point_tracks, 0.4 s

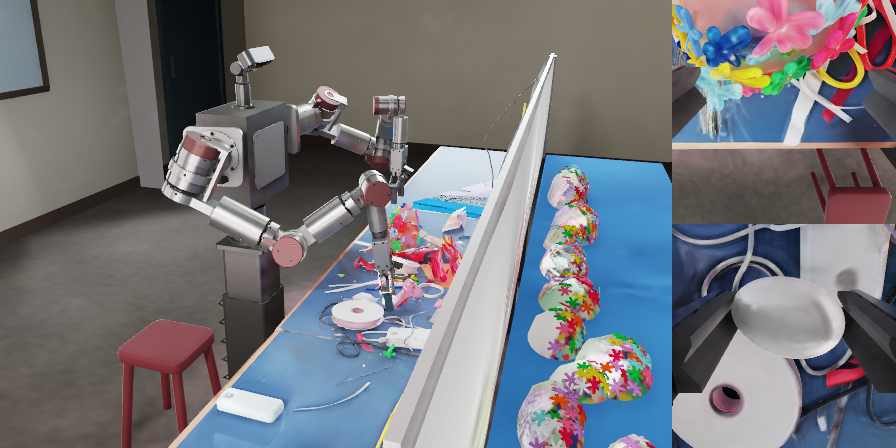R 151 214 1718, 17 92 36, -16 39 -91, 55. L 226 -85 2302, -1 94 34, -35 31 -88, 82. Camera 888, 0 -94 -34
0: (384.6, 262.8, 1.674)
1: (391.9, 295.1, 1.752)
2: (389.9, 308.8, 1.684)
10: (398.7, 169.1, 2.262)
11: (393.6, 204.8, 2.257)
12: (401.0, 197.0, 2.347)

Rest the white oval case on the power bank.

0: (396.4, 275.0, 1.647)
1: (398.5, 310.4, 1.715)
2: (398.1, 320.8, 1.661)
10: (398.7, 169.1, 2.262)
11: (393.6, 204.8, 2.257)
12: (400.9, 197.0, 2.347)
